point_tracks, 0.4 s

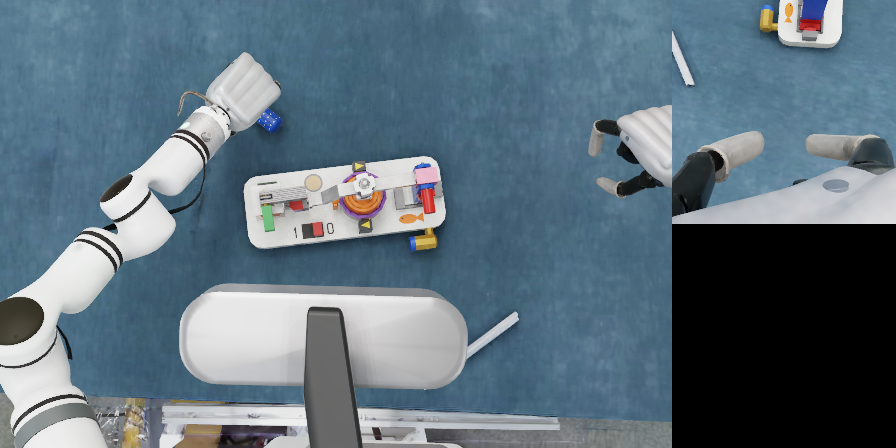R 346 -75 924, -49 24 84, -19 -97 16, 30, tips -2 93 126, -16 119 151, -14 79 81, -30 80 71, -46 83 61. L -137 -177 1094, -1 15 99, 64 -76 12, 42, tips 1 86 129, 20 125 149, 18 80 82, 34 81 71, 54 79 71. Camera 1120, 0 -15 -99
0: (681.6, 135.8, 0.823)
1: (603.8, 184.9, 0.920)
2: (594.4, 149.0, 0.928)
3: (-0.002, 0.093, 0.126)
4: (-0.016, 0.119, 0.151)
5: (-0.014, 0.079, 0.081)
6: (-0.030, 0.080, 0.071)
7: (-0.046, 0.083, 0.061)
10: (238.0, 83.8, 0.975)
11: (261.2, 95.7, 1.097)
12: (235.1, 125.4, 1.090)
13: (0.001, 0.086, 0.129)
14: (0.020, 0.125, 0.149)
15: (0.018, 0.080, 0.082)
16: (0.034, 0.081, 0.071)
17: (0.054, 0.079, 0.071)

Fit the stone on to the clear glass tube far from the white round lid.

0: (681.5, 135.8, 0.823)
1: (604.3, 186.5, 0.920)
2: (594.0, 147.5, 0.928)
10: (253.9, 88.5, 0.996)
11: (276.2, 98.2, 1.119)
12: (248.1, 130.1, 1.111)
13: (0.001, 0.087, 0.129)
14: (0.020, 0.124, 0.149)
